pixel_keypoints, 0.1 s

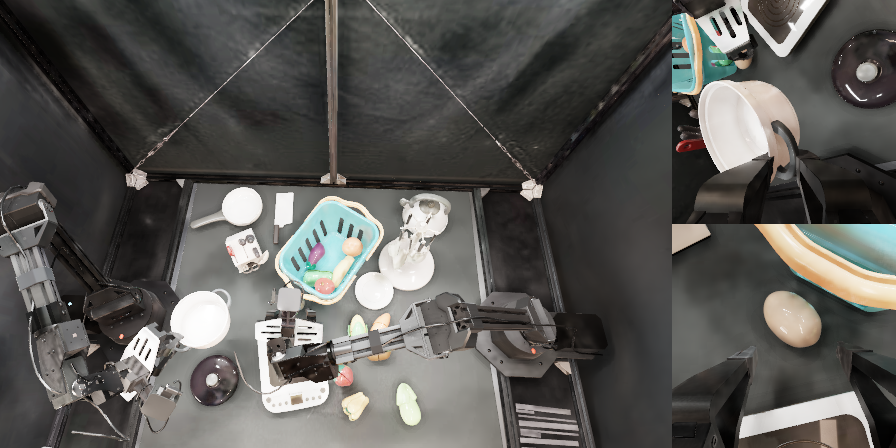R -104 215 968, -2 -27 96, 100 3 3, 69. L -324 239 800, 35 -7 93, -50 83 25, 24. Camera 1013, 0 -44 -90

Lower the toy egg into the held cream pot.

R454655506441615502474616505 L292711500339681496344670504
